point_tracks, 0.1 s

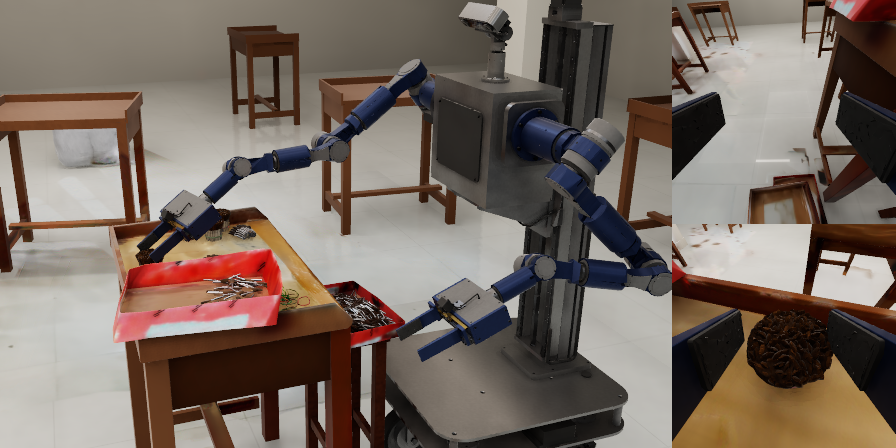R -442 64 1861, -68 67 -29, -59 -27 76, 64. L 151 228 1509, -87 46 -19, -34 -28 90, 86. Camera 759, 0 -94 -34
0: (187.2, 217.0, 1.896)
1: (157.3, 256.2, 1.829)
2: (142.9, 245.7, 1.893)
10: (466.6, 312.2, 1.532)
11: (402.9, 331.1, 1.557)
12: (426.7, 354.1, 1.462)

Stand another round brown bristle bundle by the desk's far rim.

0: (191.5, 212.0, 1.899)
1: (161.7, 251.0, 1.833)
2: (147.4, 240.6, 1.897)
10: (466.6, 312.1, 1.532)
11: (402.9, 331.1, 1.557)
12: (426.7, 354.1, 1.462)
